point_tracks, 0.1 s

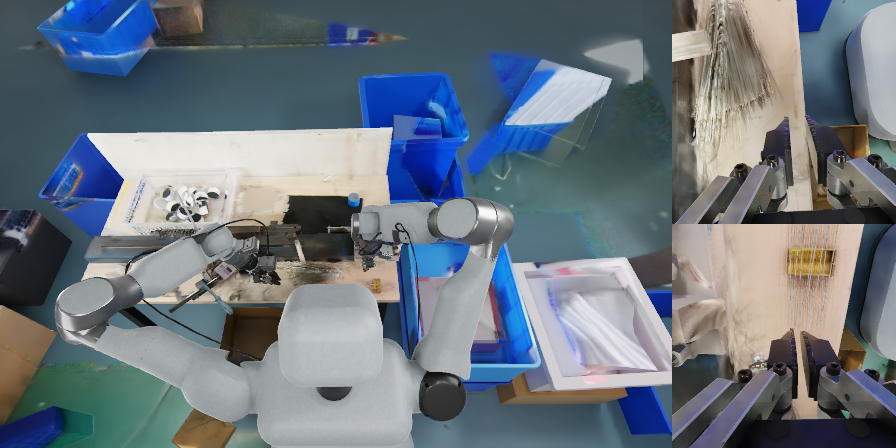R 101 158 1289, -4 56 83, 4 83 -56, 9. L -196 195 1255, 46 50 73, 0 82 -57, 12. Camera 1263, -3 -56 -83
0: (368.9, 252.1, 1.190)
1: (364.6, 265.7, 1.297)
2: (365.3, 273.0, 1.281)
10: (256.3, 266.8, 1.167)
11: (277.8, 285.9, 1.246)
12: (278.6, 277.3, 1.264)

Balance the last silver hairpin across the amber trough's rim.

done
